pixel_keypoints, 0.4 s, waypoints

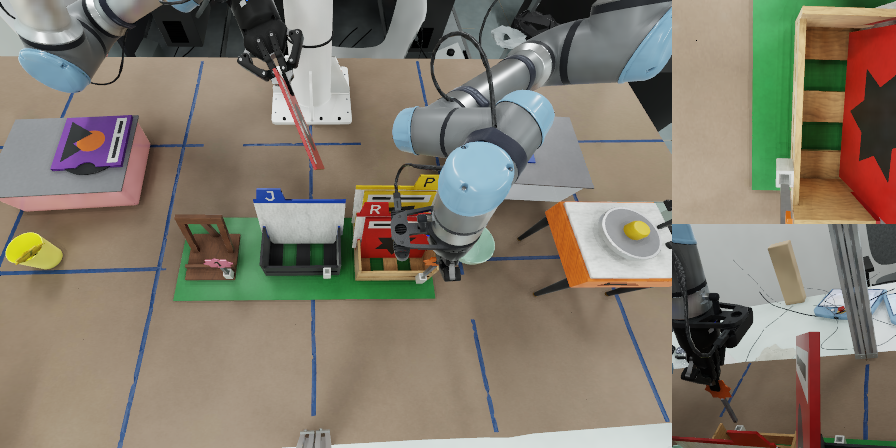R -90 -249 578, 38 91 14, -92 37 11, 6. L 213 72 632, 17 41 89, -1 -91 42, 4. Camera 801, 4 -42 -91

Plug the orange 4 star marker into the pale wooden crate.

R425203500456296501447303499 L611527534602552526603563531
